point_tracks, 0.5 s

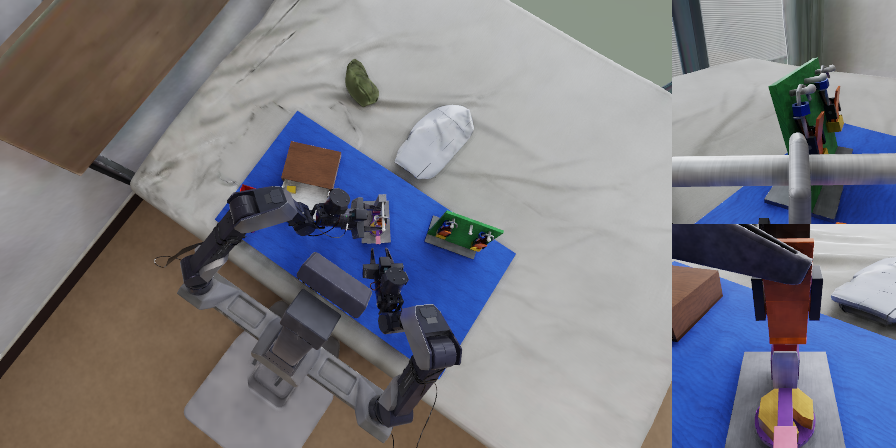R 139 89 1064, -2 -69 73, 100 -3 0, 39. L 135 -13 1022, 93 4 36, 2 99 -16, 51. Camera 1204, -1 -16 -99
0: (384.4, 282.7, 0.977)
1: (370.4, 252.3, 1.064)
2: (389.0, 251.7, 1.064)
10: (344.0, 218.0, 0.979)
11: (380.9, 231.4, 1.016)
12: (379.9, 208.3, 1.028)

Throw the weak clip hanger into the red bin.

0: (385.4, 288.0, 0.966)
1: (371.3, 257.0, 1.054)
2: (390.4, 256.6, 1.054)
10: (344.0, 217.9, 0.979)
11: (380.9, 231.5, 1.016)
12: (380.0, 208.1, 1.027)
